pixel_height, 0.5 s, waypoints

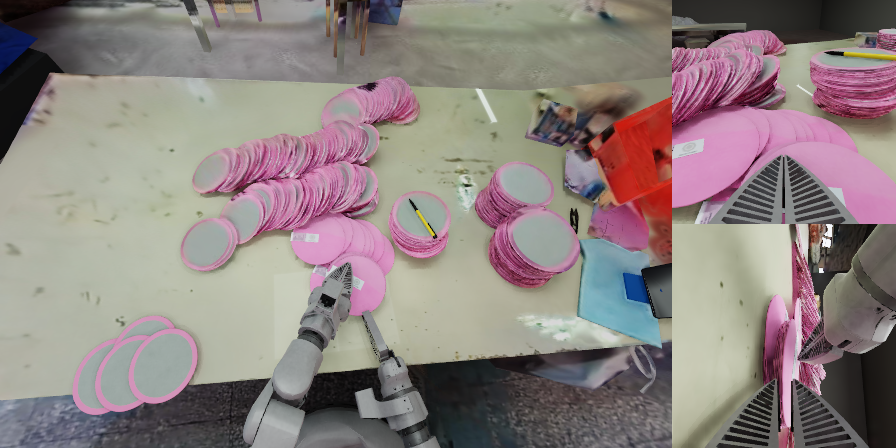R 97 735 93, -31 21 93, -6 -98 20, 13. L 46 724 225, 35 49 80, 92 1 -40, 0. Base. Camera 777, 2 89 45, 100 -2 0

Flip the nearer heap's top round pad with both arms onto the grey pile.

R367318043500500500499 L348271051499500500500 B500500500
